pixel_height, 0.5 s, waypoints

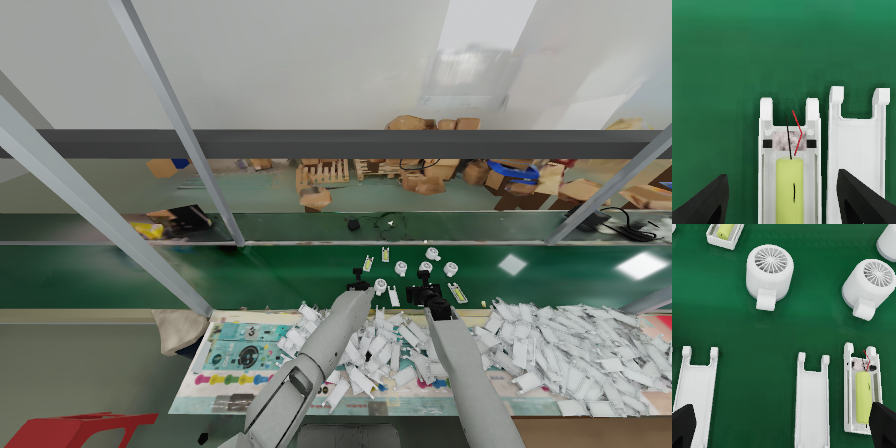R 368 771 428, 10 64 76, 99 -16 0, 89. L 101 871 469, -2 88 48, 100 0 3, 57. Base. Camera 919, 0 67 74, 100 0 0

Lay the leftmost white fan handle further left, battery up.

R419288148 L357294026500500500460 B500500500
